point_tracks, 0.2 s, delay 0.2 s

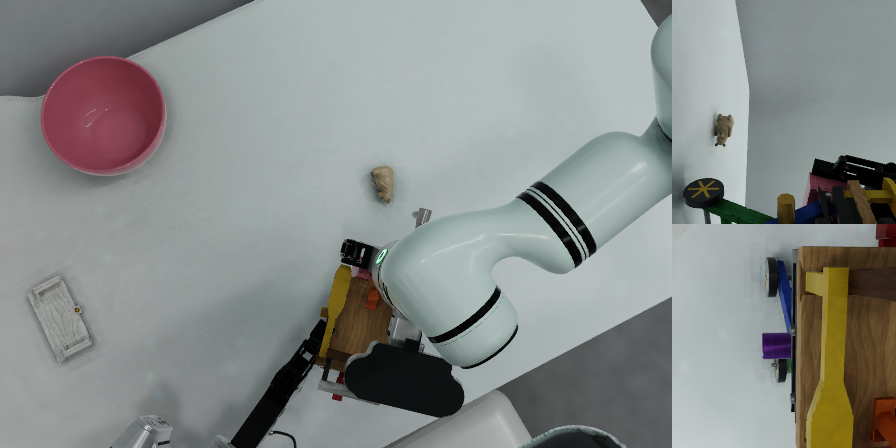R 46 34 842, -10 -5 99, -96 -25 -11, 45. L -15 115 816, 58 -80 18, 0 -22 -98, 34. Camera 949, 0 -23 -97
0: (399.5, 268.7, 0.722)
1: (409.1, 264.3, 0.845)
2: (349.6, 248.7, 0.838)
10: (250.9, 436.3, 0.795)
11: (320.6, 334.5, 0.790)
12: (321.7, 338.9, 0.842)

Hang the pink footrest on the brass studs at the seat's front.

0: (410.6, 234.9, 0.718)
1: (399.8, 226.0, 0.839)
2: (381.6, 220.9, 0.837)
10: (250.3, 437.8, 0.795)
11: (320.9, 337.9, 0.807)
12: (321.2, 339.6, 0.827)
